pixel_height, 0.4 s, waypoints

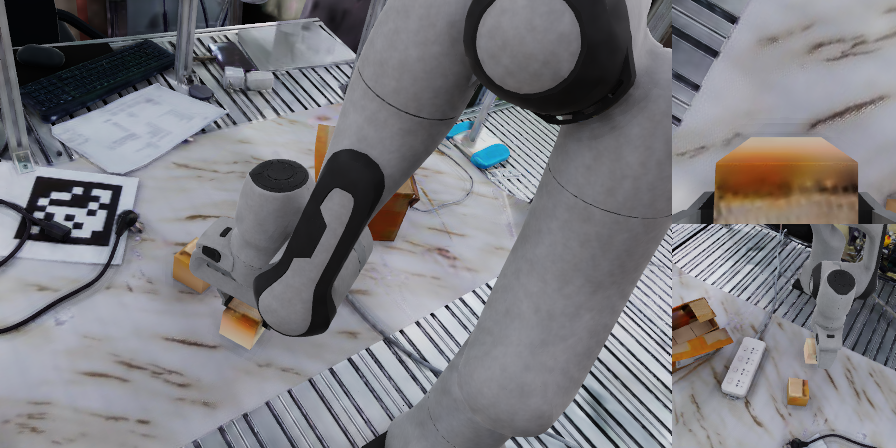R 42 735 523, 0 100 0, -91 0 42, 57. Camera 815, 17 69 70, 97 -24 0

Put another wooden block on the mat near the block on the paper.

R241318058500501501494
